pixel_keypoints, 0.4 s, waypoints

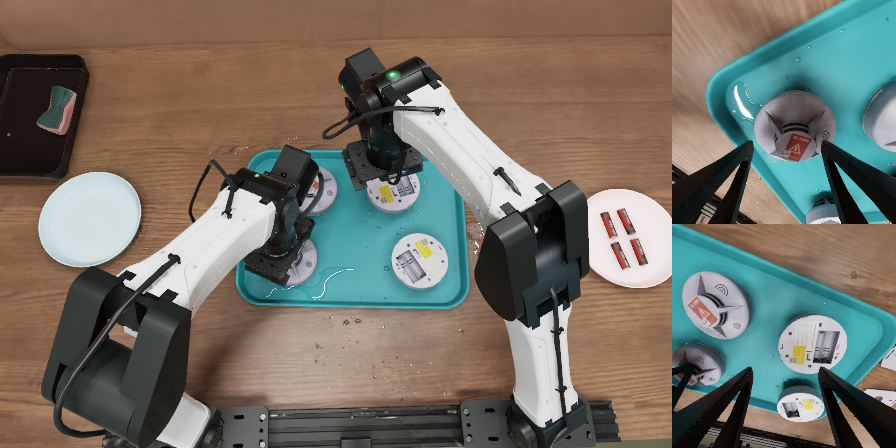R 69 -78 777, -3 35 94, 94 -30 14, 67. L -86 55 780, 1 35 94, 41 -86 31, 68. Camera 809, -1 -33 -94

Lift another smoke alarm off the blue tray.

R551377512521444513570417509 L442507493463505495439578495
